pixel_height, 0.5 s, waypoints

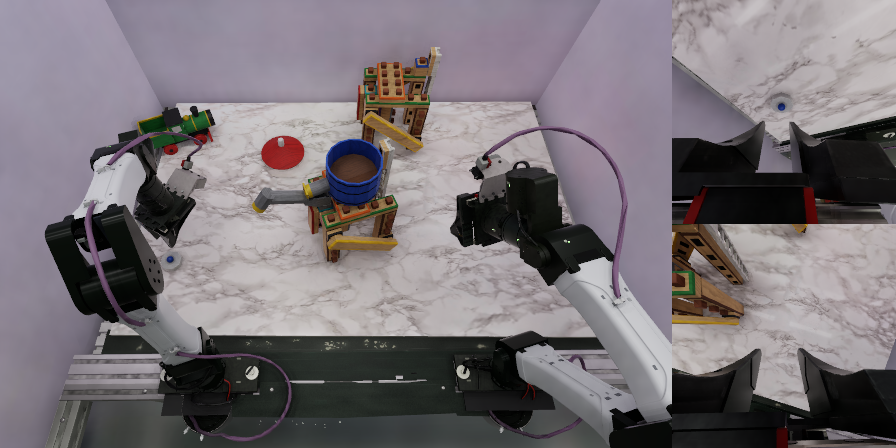R 271 670 370, -24 68 69, 95 2 32, 58. L -381 763 387, 0 100 4, 87 2 -49, 37. Camera 848, 0 88 48, 100 0 0

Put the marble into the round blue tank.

R471222175505506498501 L166241075495500500499
